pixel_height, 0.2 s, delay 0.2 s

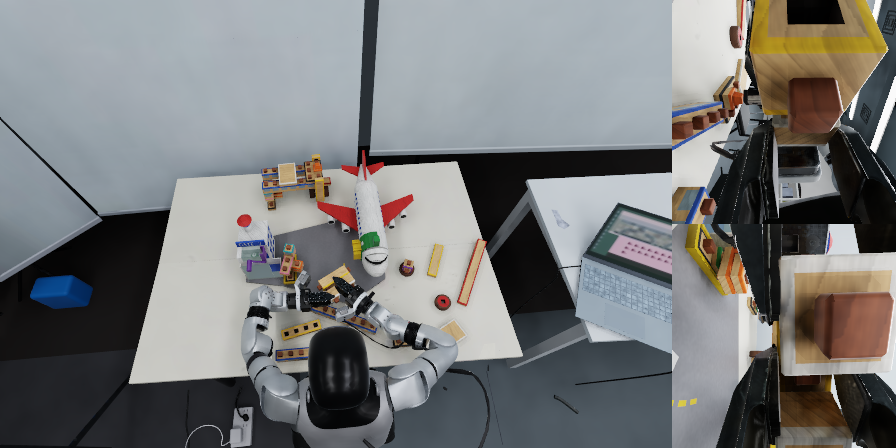R -25 1022 417, -76 0 65, 0 -100 0, 31. L -37 1019 360, 100 -2 4, -2 -100 1, 31. Camera 1153, -2 85 52, 100 2 0

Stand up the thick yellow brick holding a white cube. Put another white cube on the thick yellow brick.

R335282131500500500487 L331298131501498502487
